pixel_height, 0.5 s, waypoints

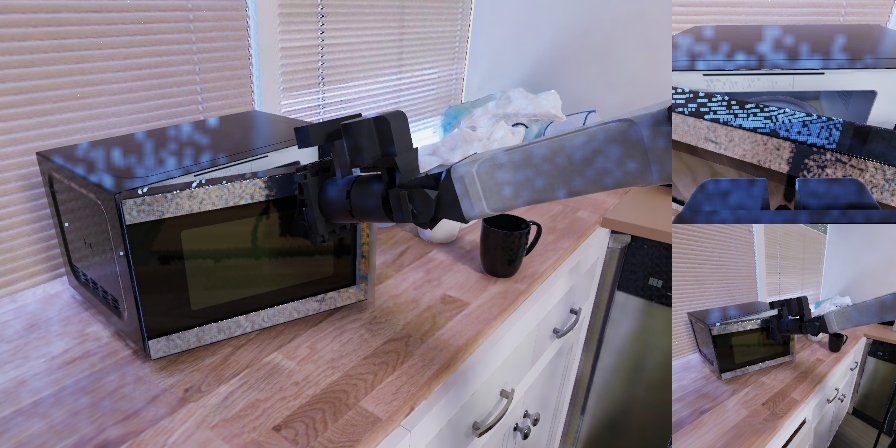R -54 299 642, -69 29 67, 70 0 72, 0. Camera 470, 0 41 91, 100 0 0

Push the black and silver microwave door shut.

R275220169511492512500
